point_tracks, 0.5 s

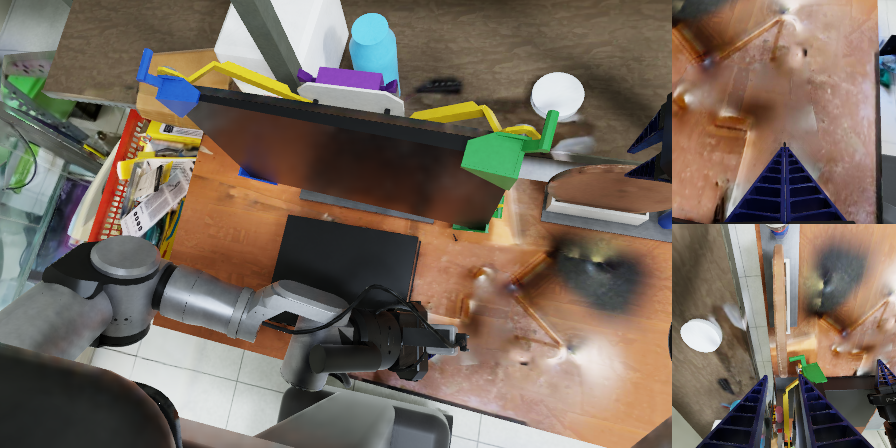R 396 -82 602, 3 21 98, -23 95 -20, 33. L 189 206 789, 80 18 57, -4 97 -24, 3. Camera 854, -20 -25 -95
0: (704.6, 123.4, 0.485)
1: (637.1, 143.6, 0.607)
2: (633.1, 180.7, 0.597)
10: (394.8, 340.3, 0.721)
11: (445.2, 349.4, 0.786)
12: (445.0, 335.7, 0.792)

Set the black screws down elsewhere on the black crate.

0: (704.4, 123.6, 0.485)
1: (636.5, 148.2, 0.606)
2: (633.4, 176.3, 0.598)
10: (394.6, 340.9, 0.721)
11: (445.1, 354.4, 0.785)
12: (444.7, 332.0, 0.794)
